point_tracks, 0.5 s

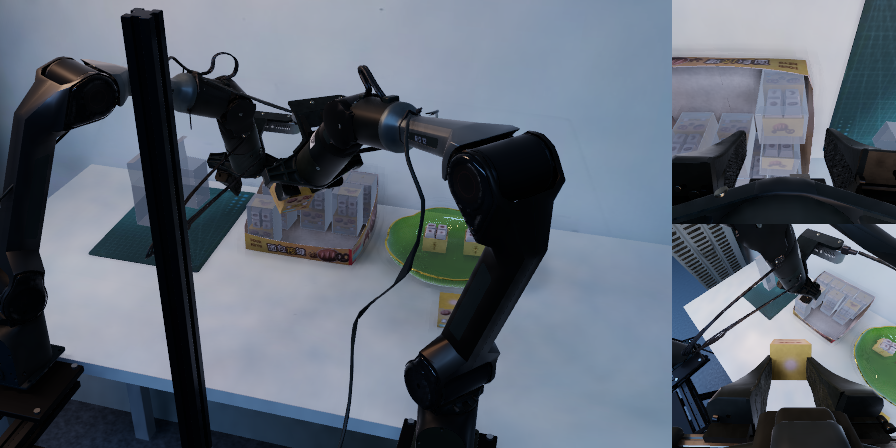R -58 -52 1163, -37 35 86, 87 -19 46, 39. L -137 -61 1412, 12 56 82, -97 -13 22, 63. Camera 803, 0 -86 -52
0: (326.1, 152.2, 1.060)
1: (277.6, 191.3, 1.150)
2: (314.0, 184.4, 1.177)
10: (243.4, 145.3, 1.314)
11: (235.5, 186.5, 1.421)
12: (280.4, 192.1, 1.402)

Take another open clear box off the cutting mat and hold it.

0: (325.9, 152.3, 1.060)
1: (280.6, 190.8, 1.152)
2: (310.9, 185.0, 1.174)
10: (191.6, 157.9, 1.300)
11: (197.6, 189.2, 1.419)
12: (242.5, 196.0, 1.388)
